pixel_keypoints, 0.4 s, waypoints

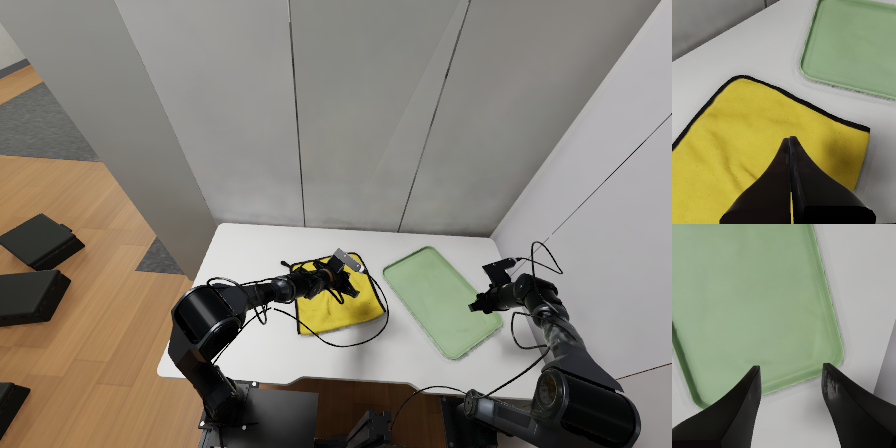R 436 223 806, 4 37 93, 96 -29 7, 46. L 32 160 863, 48 9 87, 73 51 -45, 0. Camera 908, 3 -66 -75

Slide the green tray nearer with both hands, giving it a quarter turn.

R672583649647613607660602618 L539581602557583583553577584
